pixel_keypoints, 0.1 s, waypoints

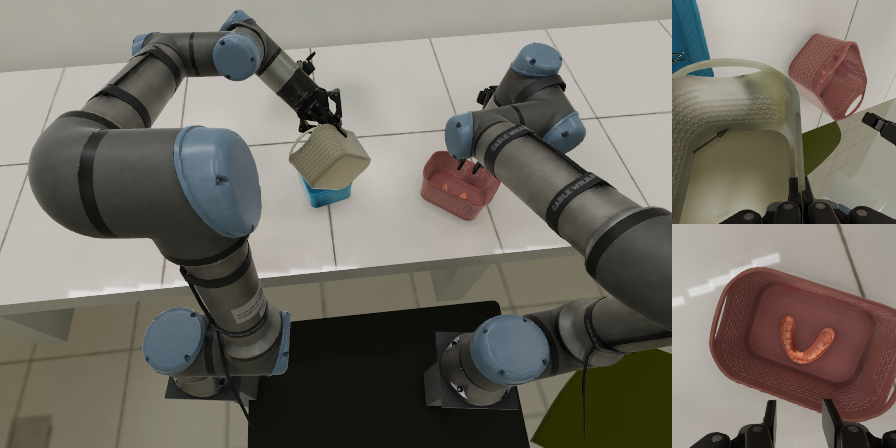R 321 -140 954, -10 47 88, 96 28 -4, 35. L 14 -209 904, 70 58 41, 71 -56 -42, 3. Camera 940, -1 -49 -87

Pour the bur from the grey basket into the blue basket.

R653365499622410499641418500 L456309569499353537494361533
